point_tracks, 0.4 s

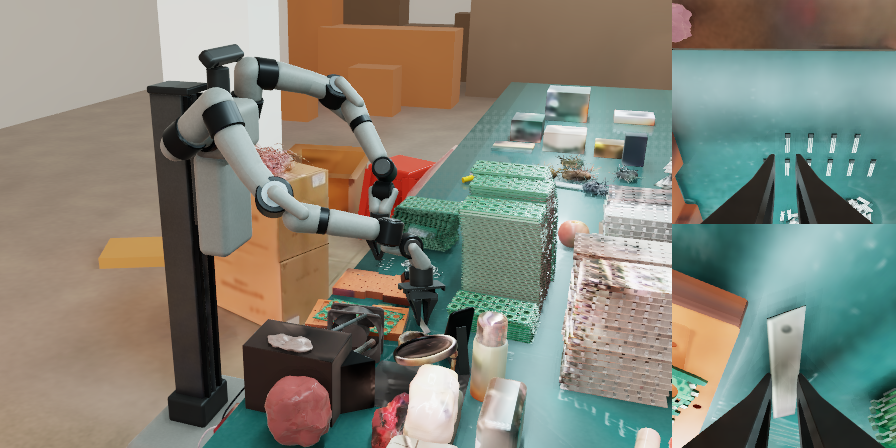R 210 235 1731, 4 99 15, 98 -6 20, 16. L 124 92 2058, 0 94 34, 33 -32 89, 13. Camera 828, 0 -94 -34
0: (421.2, 272.2, 1.713)
1: (415.1, 321.0, 1.727)
2: (429.1, 319.7, 1.734)
10: (379.9, 216.5, 2.017)
11: (380.4, 253.5, 2.072)
12: (377.2, 257.6, 2.043)

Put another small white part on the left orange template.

0: (424.8, 255.1, 1.698)
1: (422.4, 304.3, 1.712)
2: (430.2, 303.5, 1.716)
10: (379.9, 216.5, 2.017)
11: (380.4, 253.4, 2.073)
12: (377.1, 257.7, 2.043)
